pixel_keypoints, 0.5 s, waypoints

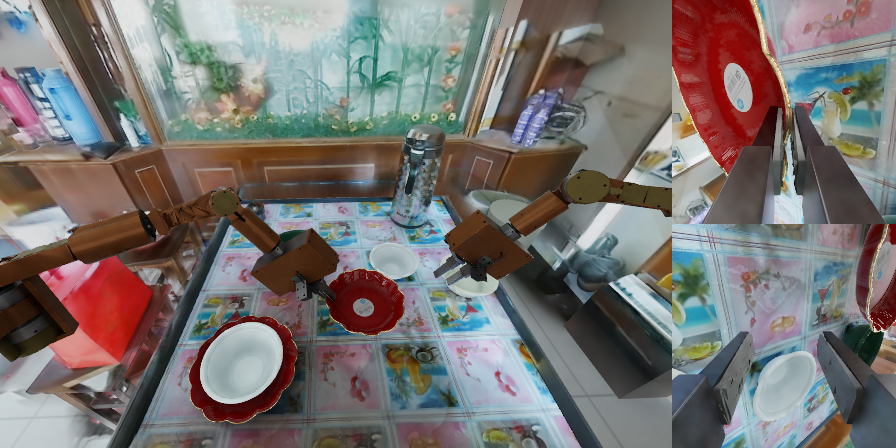R 245 116 598, -59 63 50, -81 -45 -38, 34. L -15 152 576, 62 67 41, -77 43 46, 3. Base. Camera 597, 0 -78 -62

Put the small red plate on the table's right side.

R697511587657564579642549577 L490589529521637523527635528 B500500497
